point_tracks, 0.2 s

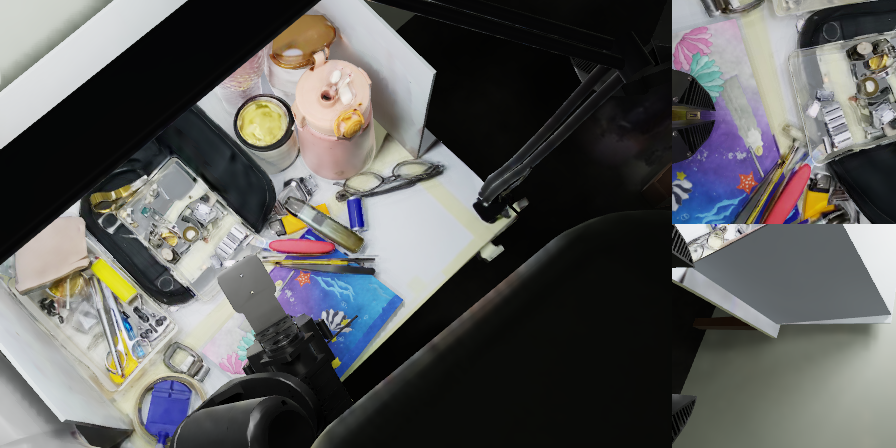R 257 -213 841, -75 -20 63, 41 -89 20, 94. L -72 136 978, -18 -5 98, 85 -50 13, 7. Camera 1007, 0 -24 -97
0: (693.5, 29.2, 0.765)
1: (557.9, 69.7, 0.829)
2: (595.5, -20.4, 0.852)
10: (289.8, 354.9, 0.860)
11: (287.1, 328.4, 0.979)
12: (268.3, 339.8, 0.976)

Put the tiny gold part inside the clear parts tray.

10: (286.1, 348.7, 0.844)
11: (281.8, 323.2, 0.963)
12: (267.6, 331.8, 0.961)
